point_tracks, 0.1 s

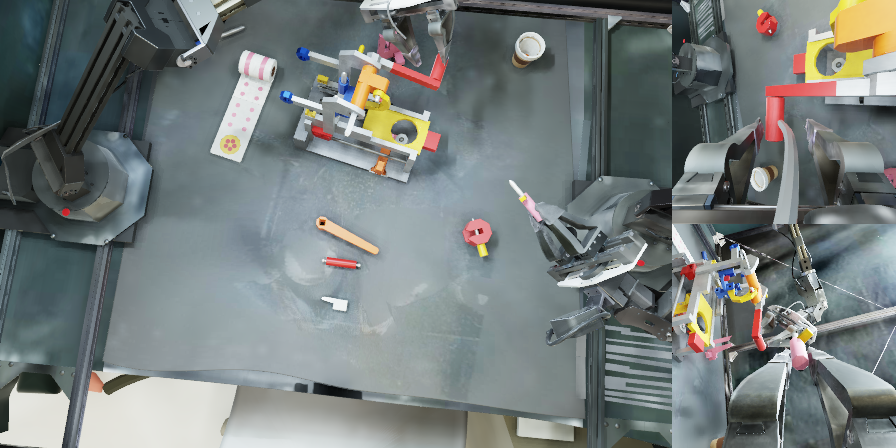R 270 -17 694, -77 -64 3, 18 -27 -95, 11. L 145 -255 800, 46 60 66, -77 -11 63, 37. Camera 919, 1 -19 -98
0: (609.8, 268.9, 0.691)
1: (532.6, 214.2, 0.709)
2: (545.6, 207.4, 0.680)
10: (401.2, -12.8, 0.721)
11: (414.5, 59.2, 0.818)
12: (447.4, 55.8, 0.782)

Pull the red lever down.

0: (609.7, 268.9, 0.691)
1: (534.8, 213.1, 0.704)
2: (543.1, 208.8, 0.685)
10: (397.1, -25.0, 0.702)
11: (413.5, 49.3, 0.799)
12: (446.8, 44.9, 0.761)
